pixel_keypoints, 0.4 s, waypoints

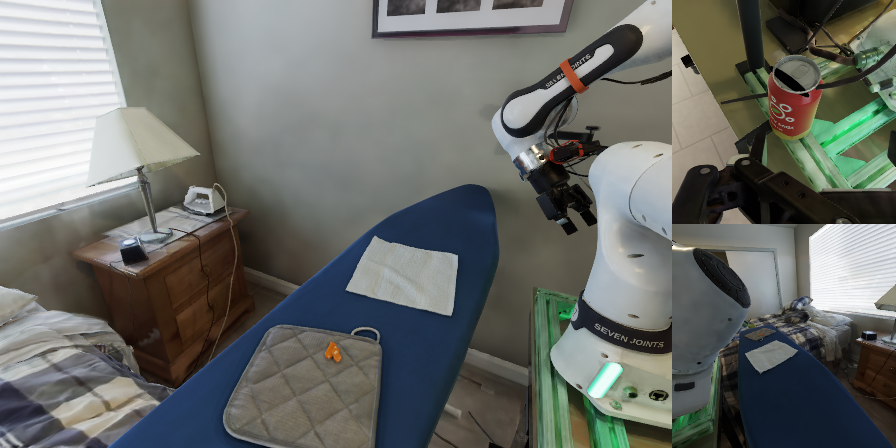R 563 12 768, 38 87 -31, -86 20 -47, 87. Camera 434, -1 -90 -43

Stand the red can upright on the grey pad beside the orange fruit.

R748518465798573458778597451
